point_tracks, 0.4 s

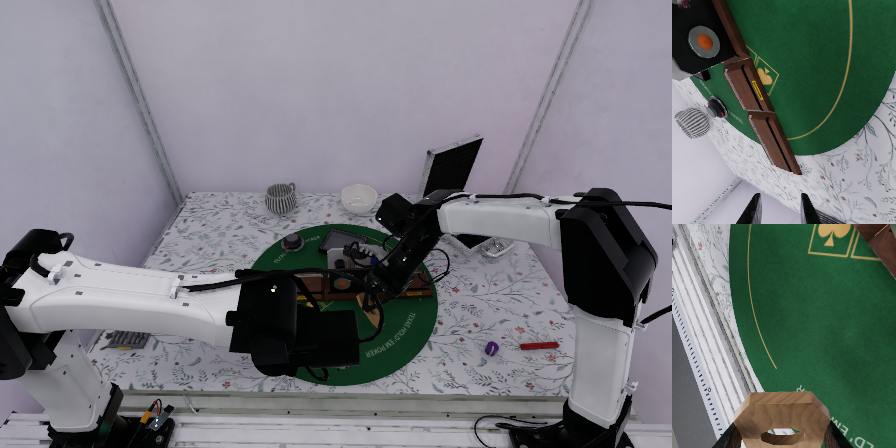R 74 164 653, -54 80 26, 43 -1 90, 48. L -81 184 557, -5 18 98, -31 93 -19, 23. Camera 655, 0 -76 -65
0: (406.4, 258.4, 0.621)
1: (366.2, 307.3, 0.622)
2: (377.1, 299.6, 0.684)
10: (282.4, 340.0, 0.440)
11: (286.1, 340.1, 0.553)
12: (294.1, 316.1, 0.562)

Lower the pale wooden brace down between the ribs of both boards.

0: (381.7, 253.8, 0.618)
1: (338.9, 301.2, 0.605)
2: (351.3, 301.8, 0.654)
10: (300.4, 358.1, 0.429)
11: (302.7, 341.6, 0.548)
12: (315.0, 320.8, 0.549)
